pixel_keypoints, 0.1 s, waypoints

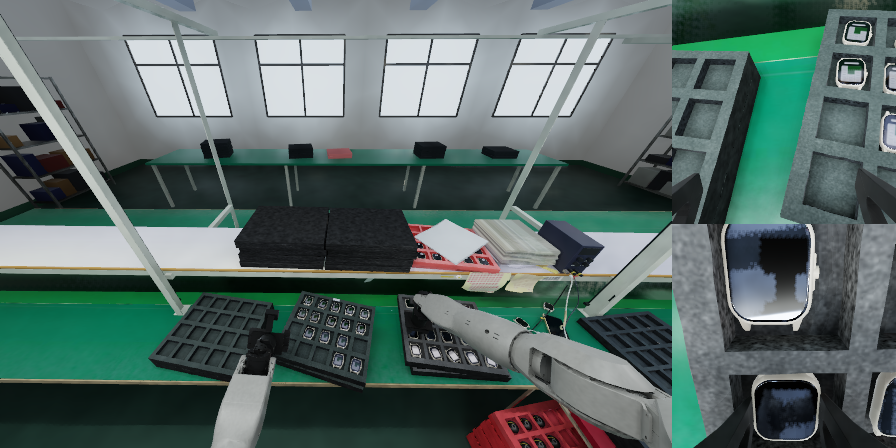R 329 457 908, 1 80 61, 99 9 -13, 38. L -234 399 785, -10 11 99, 99 14 9, 89. Base. Camera 955, 0 -84 -55

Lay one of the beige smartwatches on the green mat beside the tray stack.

R583637499572658498583660499 L430684500 B500499500
